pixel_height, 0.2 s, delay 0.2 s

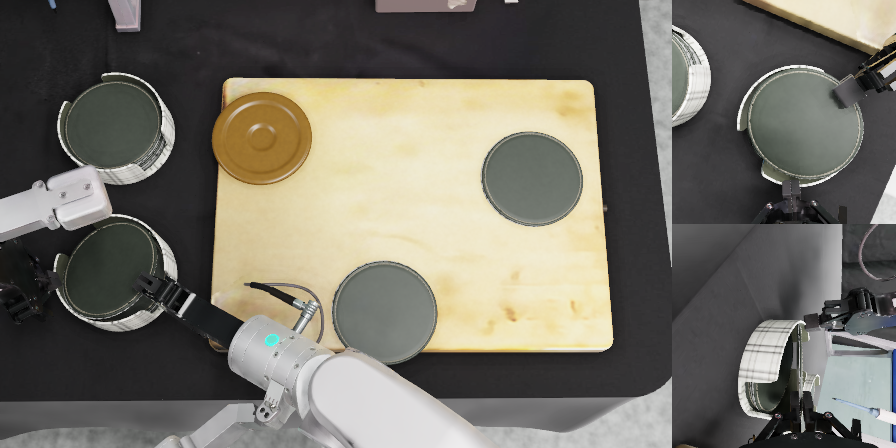R -197 814 186, -79 38 48, -32 -93 20, 3. L -302 829 194, 24 97 10, 40 0 -92, 0. Camera 873, -2 96 29, 100 2 0

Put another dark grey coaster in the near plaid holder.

R149287052500500500517 L047285040500500500500
